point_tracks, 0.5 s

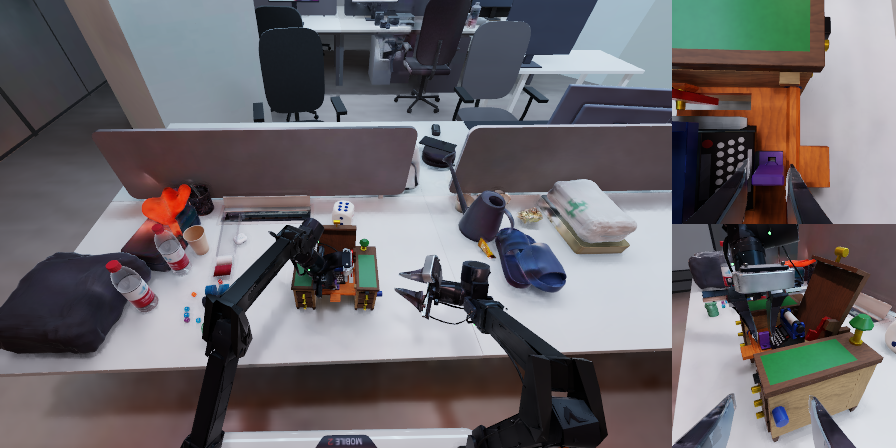R 180 160 788, -91 -13 38, 37 -67 64, 48. L -6 177 863, 52 60 61, -2 72 -70, 27. Camera 865, 1 -69 -72
0: (448.6, 292.5, 0.742)
1: (399.0, 293.1, 0.766)
2: (404.5, 273.0, 0.810)
10: (311.2, 262.1, 0.790)
11: (333.9, 290.0, 0.847)
12: (334.2, 276.4, 0.880)

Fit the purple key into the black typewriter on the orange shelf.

0: (441.7, 288.5, 0.725)
1: (391.4, 287.5, 0.762)
2: (399.8, 268.4, 0.806)
10: (302.6, 257.6, 0.769)
11: (328.3, 285.2, 0.825)
12: (328.4, 271.3, 0.858)
